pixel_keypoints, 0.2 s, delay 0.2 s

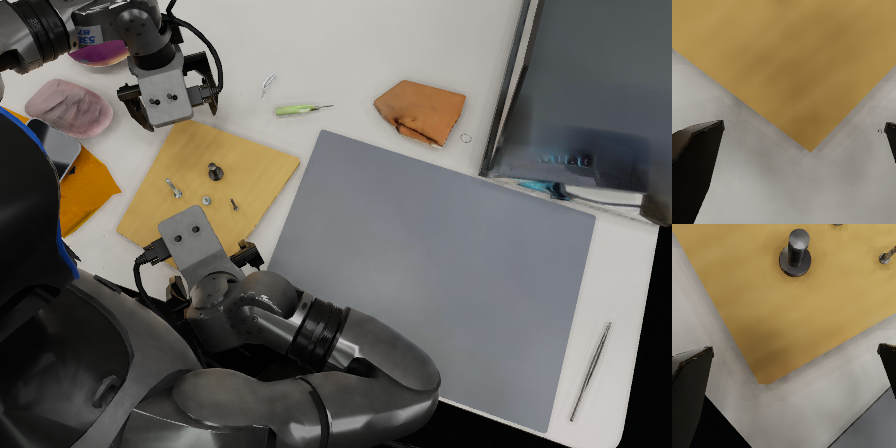R -152 49 716, -28 -23 93, 87 -47 15, 80. L -204 -142 776, 8 53 84, -95 28 -9, 79. Camera 749, 0 -29 -96

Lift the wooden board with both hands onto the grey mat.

R387626533341603529416543528 L322249535313364531387335531
